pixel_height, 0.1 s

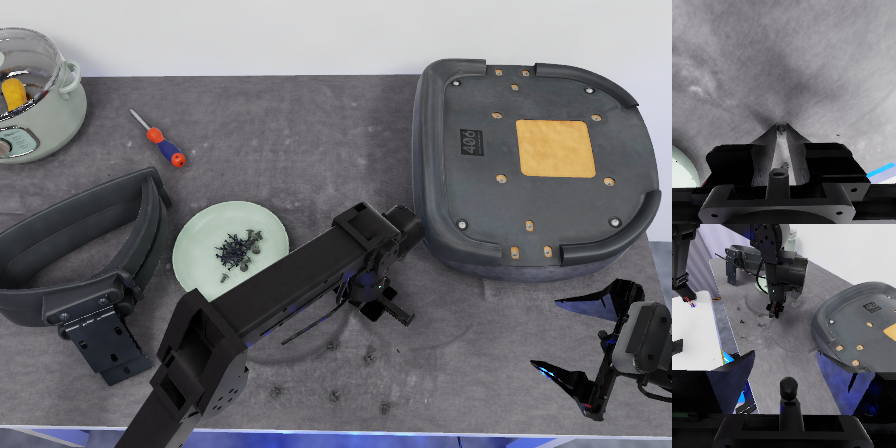R 261 667 213, -70 57 43, 52 -1 86, 87. L 26 835 317, 0 100 -1, 76 -1 -65, 13. Camera 850, -2 87 49, 100 2 0

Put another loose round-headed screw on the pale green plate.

R553334183500500500501 L361301031501501500487
